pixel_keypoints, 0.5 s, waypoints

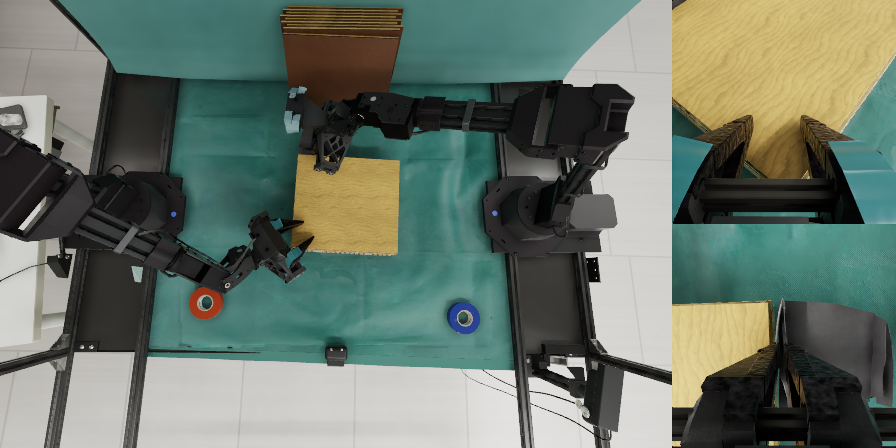R -48 -173 750, -47 15 87, 9 -97 22, 3. L -69 17 711, 71 -41 58, 57 81 -12, 37. Camera 794, 2 -17 -98

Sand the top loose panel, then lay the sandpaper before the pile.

R498401477473424485474414480 L425550507476530509461496510
